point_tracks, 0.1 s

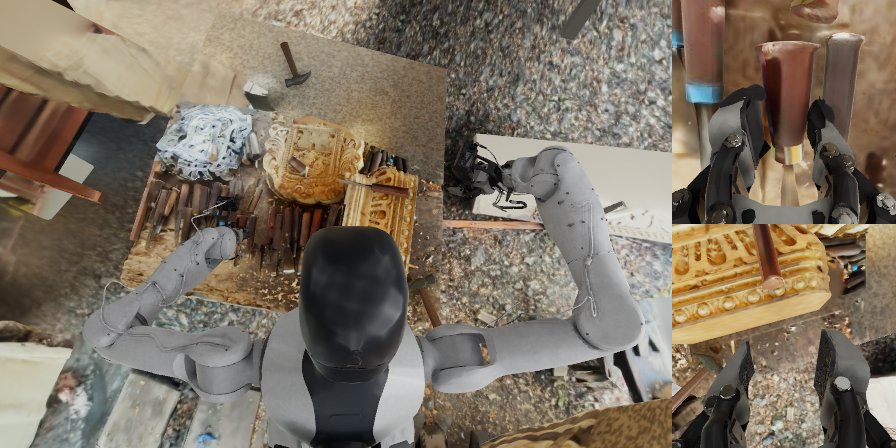R 311 -112 1006, -64 -1 76, 40 -86 33, 49. L -328 21 1298, 4 -15 99, 100 7 -3, 32. Camera 1240, 0 -36 -93
0: (497.5, 178.1, 0.915)
1: (449.5, 192.5, 0.995)
2: (457.5, 171.2, 1.018)
10: (228.7, 236.8, 1.180)
11: (247.3, 230.7, 1.298)
12: (232.3, 229.6, 1.299)

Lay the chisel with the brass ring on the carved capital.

0: (497.5, 178.1, 0.914)
1: (449.4, 192.7, 0.995)
2: (457.5, 170.9, 1.018)
10: (228.7, 236.8, 1.180)
11: (242.7, 230.3, 1.298)
12: (236.9, 230.0, 1.299)
